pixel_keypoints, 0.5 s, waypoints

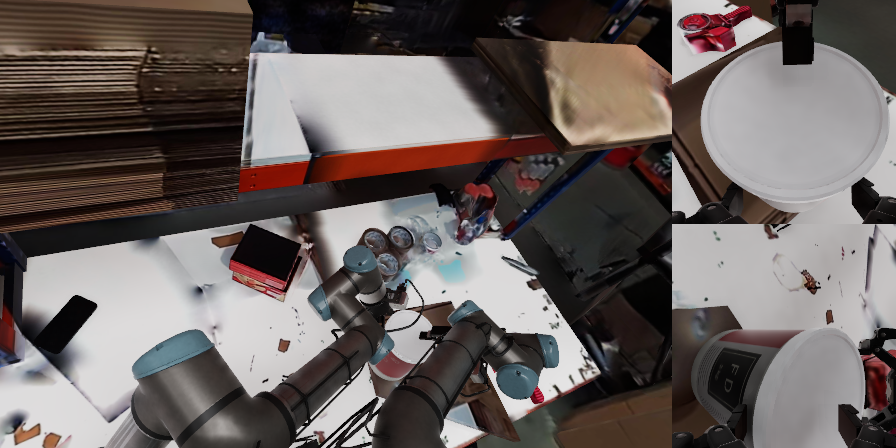R 256 337 1076, -76 14 63, -52 -71 -47, 76. L 148 304 1111, 30 72 62, -38 69 -62, 88. Camera 1204, 25 -56 -79

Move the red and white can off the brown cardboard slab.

R634679492597688491585662494 L543617490548679491559631491
